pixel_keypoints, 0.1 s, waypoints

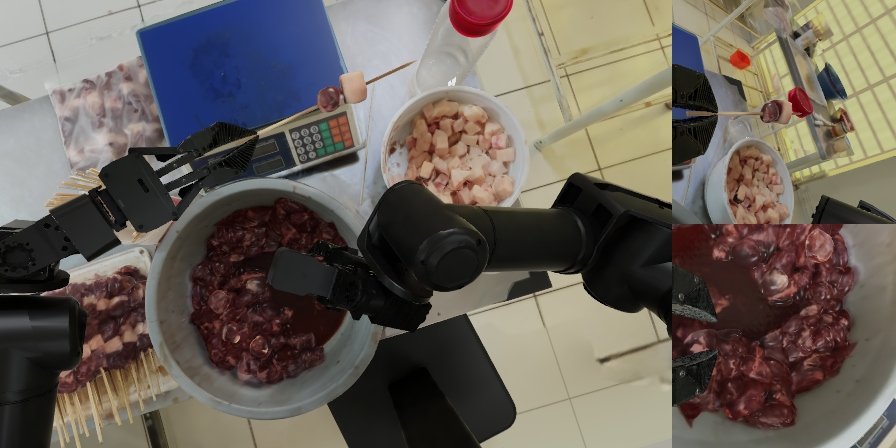R -44 70 652, -42 -8 90, 30 -95 6, 28. L -108 -106 459, 77 -51 38, 39 85 35, 3. Camera 735, -2 -7 -100

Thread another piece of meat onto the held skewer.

R505581501472577501479543501 L321440501416382498409362502
